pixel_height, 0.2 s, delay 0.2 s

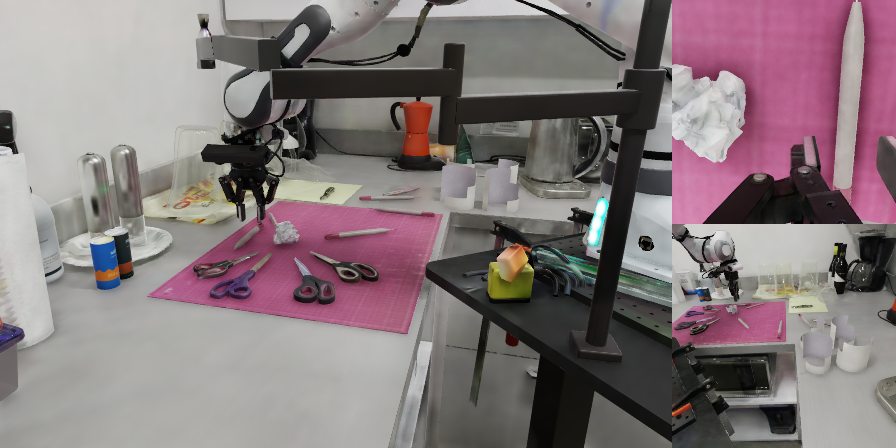R -187 360 1092, 1 100 0, -97 1 23, 39. Camera 413, 0 33 95, 100 0 0

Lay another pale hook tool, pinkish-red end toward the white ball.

R250228025500500501501
